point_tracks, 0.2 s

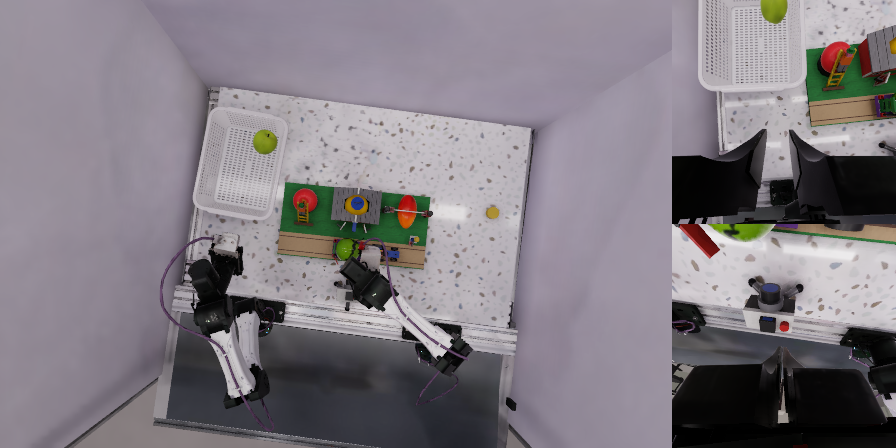R 77 211 1263, -11 6 99, 99 4 11, 0. L -291 68 1189, 13 -73 67, 98 19 2, 30. Camera 1429, -1 -4 -100
0: (368.7, 297.4, 1.144)
1: (357.9, 292.8, 1.262)
2: (364.4, 292.9, 1.264)
10: (221.9, 281.7, 1.109)
11: (243.7, 249.2, 1.190)
12: (226.5, 245.8, 1.189)

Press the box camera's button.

0: (361.7, 302.0, 1.161)
1: (355.8, 296.5, 1.281)
2: (362.2, 297.3, 1.281)
10: (222.1, 284.2, 1.109)
11: (246.4, 252.9, 1.190)
12: (229.7, 248.5, 1.191)
